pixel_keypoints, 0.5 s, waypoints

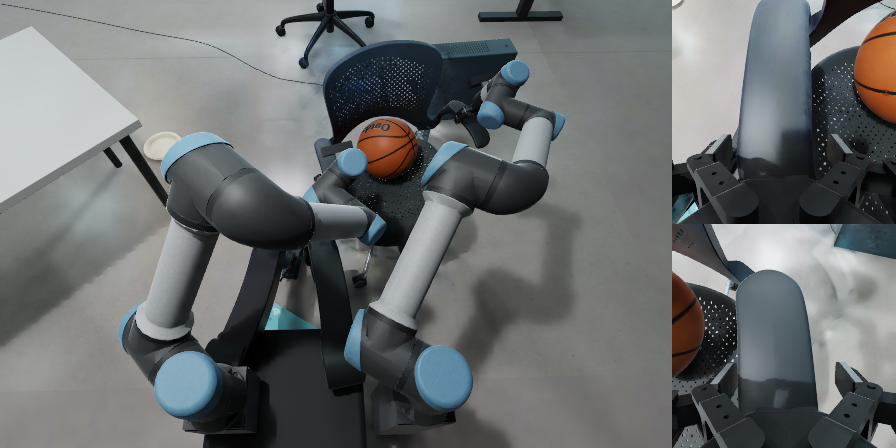R 474 -381 1373, -15 18 97, 93 -31 20, 85. L -4 -152 1244, -17 1 99, 95 -27 16, 85. Camera 1622, 0 -51 -86

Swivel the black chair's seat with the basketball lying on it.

R649318502619348501644337501 L507424503516426502485436502
